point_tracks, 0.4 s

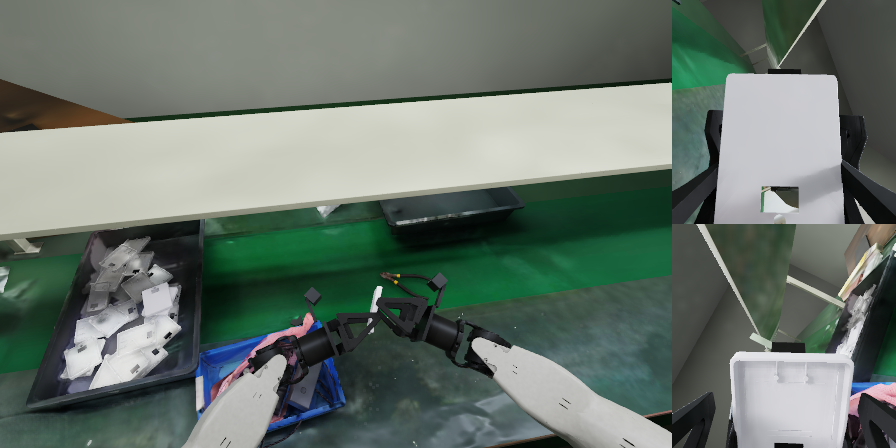R 87 161 652, -92 -38 14, 0 35 94, 88. L 70 188 645, 91 -38 14, 0 -36 -93, 67. Base. Camera 837, 0 -71 -70
0: (439.0, 331.9, 0.635)
1: (384.1, 302.3, 0.601)
2: (377.2, 309.1, 0.703)
10: (315.2, 347.3, 0.629)
11: (374.5, 318.7, 0.605)
12: (370.1, 322.4, 0.686)
base: (0.000, 0.000, 0.000)

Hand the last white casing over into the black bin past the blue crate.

0: (441.2, 332.8, 0.634)
1: (386.9, 303.4, 0.599)
2: (378.9, 309.9, 0.702)
10: (311.3, 347.9, 0.628)
11: (369.5, 320.3, 0.623)
12: (367.5, 322.1, 0.666)
